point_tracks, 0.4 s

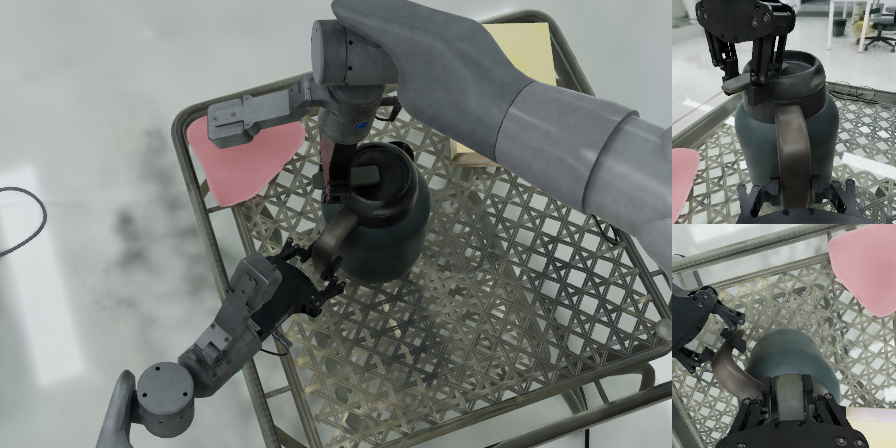R -9 -51 1008, -13 42 90, -13 -91 40, 29. L -17 43 1042, 65 -59 49, 75 61 -27, 26. Camera 1122, 0 -40 -92
0: (342.6, 128.8, 0.900)
1: (331.4, 199.7, 0.998)
2: (326.2, 163.0, 1.018)
10: (254.3, 321.9, 0.983)
11: (336.6, 270.8, 1.036)
12: (308.4, 247.3, 1.048)

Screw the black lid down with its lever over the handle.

0: (339.8, 139.4, 0.893)
1: (335.7, 209.2, 0.993)
2: (325.9, 173.1, 1.011)
10: (245.2, 317.2, 0.986)
11: (324.2, 264.2, 1.039)
12: (312.8, 253.3, 1.045)
